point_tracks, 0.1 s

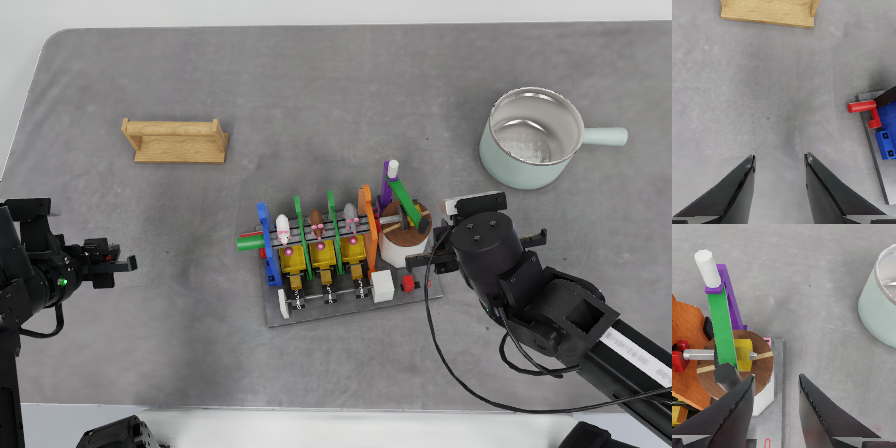R 159 2 722, -13 -42 90, 98 -17 6, 24. L -307 37 708, 13 -21 97, 99 -6 -14, 26. Camera 866, -3 -41 -91
0: (489.1, 270.1, 0.615)
1: (438.6, 228.0, 0.721)
2: (470.6, 222.5, 0.724)
10: (42.5, 281.2, 0.592)
11: (118.6, 251.6, 0.705)
12: (86.5, 253.4, 0.711)

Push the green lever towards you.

0: (487.7, 267.7, 0.625)
1: (439.4, 226.9, 0.732)
2: (471.1, 221.5, 0.734)
10: (42.4, 281.3, 0.592)
11: (118.4, 251.7, 0.705)
12: (86.5, 253.5, 0.711)
